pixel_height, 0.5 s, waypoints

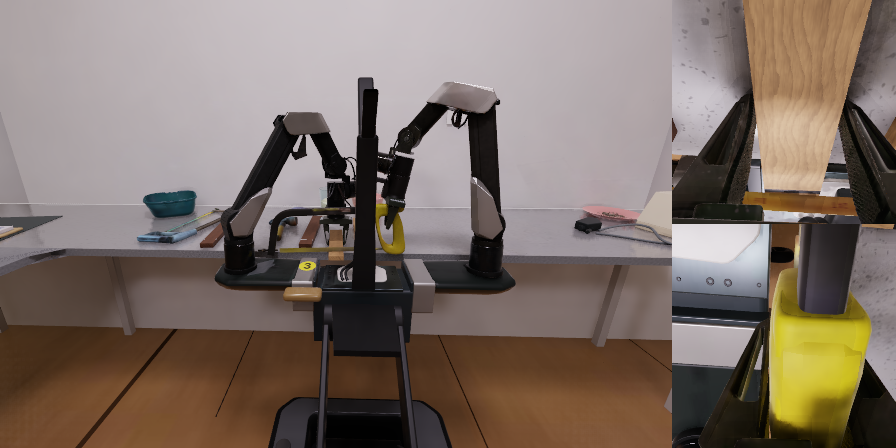R 154 281 877, -19 98 -1, 0 1 100, 25. L 1 374 965, 1 100 -7, 100 -1 0, 45. Camera 389, 0 31 95, 100 0 0

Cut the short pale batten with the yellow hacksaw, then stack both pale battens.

R409220115500501502493 L336241016500500500455
